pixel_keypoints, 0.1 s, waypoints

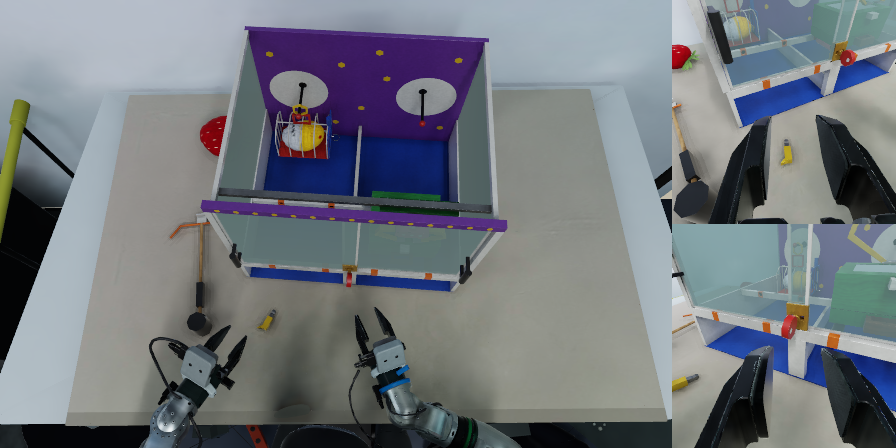R 60 176 912, -34 -84 43, 94 -32 12, 36. L -182 201 867, 48 -67 57, 87 46 -19, 31. Camera 1044, -1 -39 -92

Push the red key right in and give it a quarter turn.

done
